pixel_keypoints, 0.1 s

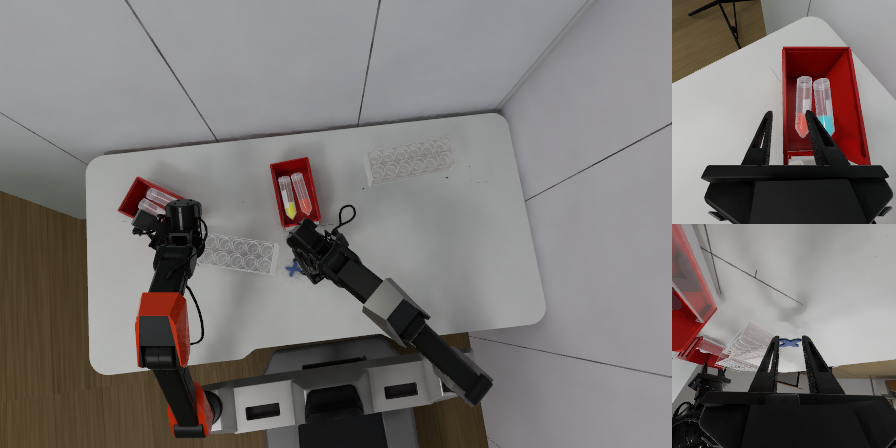R -94 108 1202, -43 18 88, 53 85 8, 27. L -443 6 1176, -73 -23 64, 43 -89 16, 42. Camera 1245, 2 -17 -98

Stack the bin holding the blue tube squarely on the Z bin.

R482563489460555492469573495 L346522507328486507314524506
